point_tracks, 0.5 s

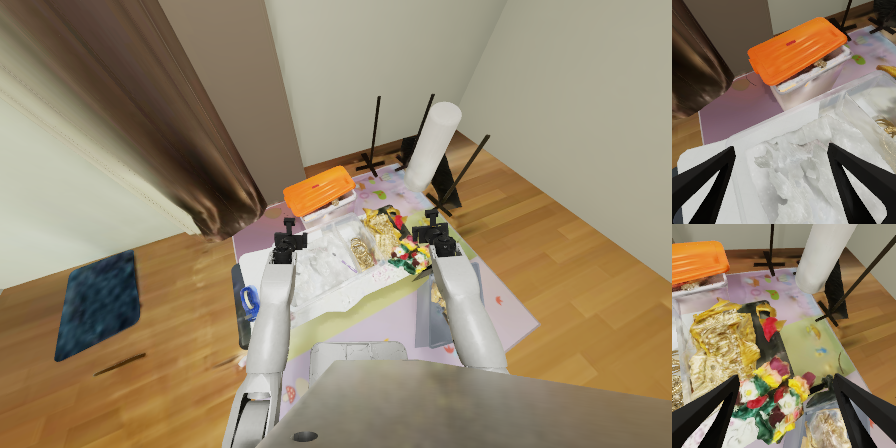R 394 15 829, 14 -32 94, 98 -12 -19, 89. L -192 50 853, -4 -29 96, 100 4 5, 89. Base. Camera 1035, -4 -55 -83
0: (435.1, 238.2, 0.717)
1: (412.4, 228.9, 0.839)
2: (438.8, 226.0, 0.819)
10: (288.3, 245.8, 0.738)
11: (305.9, 235.5, 0.856)
12: (281.5, 234.7, 0.850)
base: (0.000, 0.000, 0.000)

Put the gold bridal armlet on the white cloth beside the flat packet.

0: (435.1, 238.2, 0.717)
1: (412.4, 228.9, 0.839)
2: (438.7, 226.0, 0.819)
base: (0.024, 0.003, -0.029)
